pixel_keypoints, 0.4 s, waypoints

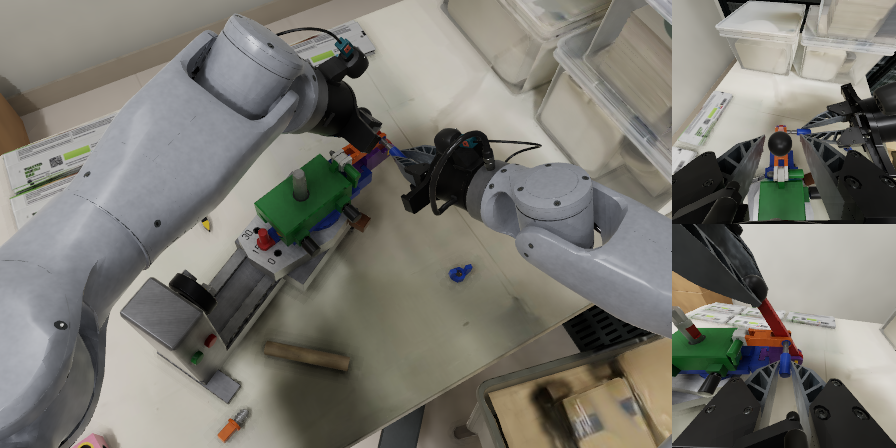R 93 -94 798, -57 -36 74, 75 -59 30, 12. L 34 -134 747, 48 -3 88, 66 67 -34, 43. Camera 809, 0 -46 -89

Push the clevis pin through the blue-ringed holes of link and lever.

R629439500560405502571395498 L476323497538362499509324496
